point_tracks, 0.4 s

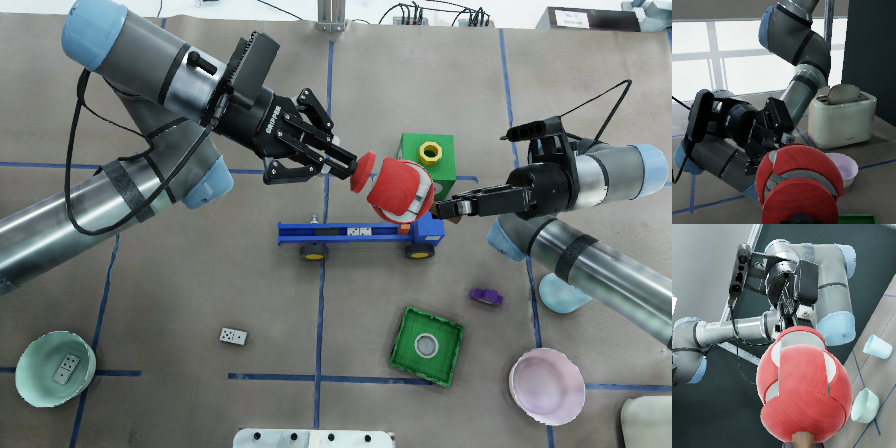R 142 -19 577, -97 19 -18, -19 -7 98, 16. L 8 -76 553, 85 41 32, -30 89 -34, 17. Camera 807, 1 -35 -94
0: (524.0, 193.8, 0.598)
1: (449.4, 210.3, 0.559)
2: (437.7, 209.4, 0.594)
10: (256.0, 118.0, 0.515)
11: (337.9, 176.9, 0.546)
12: (346.7, 152.0, 0.559)

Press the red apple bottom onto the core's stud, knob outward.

0: (524.1, 193.8, 0.598)
1: (446.7, 210.1, 0.567)
2: (440.2, 209.6, 0.587)
10: (260.7, 122.4, 0.517)
11: (344.0, 175.0, 0.551)
12: (348.7, 161.6, 0.558)
